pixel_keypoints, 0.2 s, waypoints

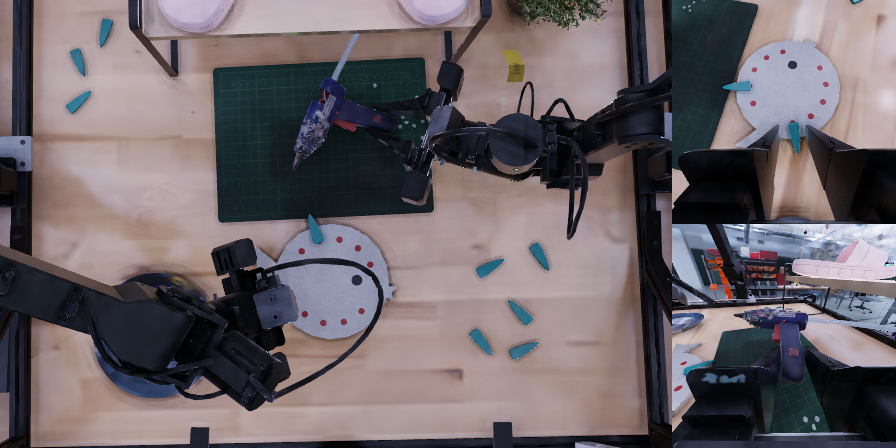R 52 -132 777, -93 -29 24, 30 -95 3, 26. L -72 102 798, 47 -9 88, 29 96 -6, 27. Camera 844, 0 -6 -100

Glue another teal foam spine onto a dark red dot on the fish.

R632382500538358500543335500 L388647496452645496441588497
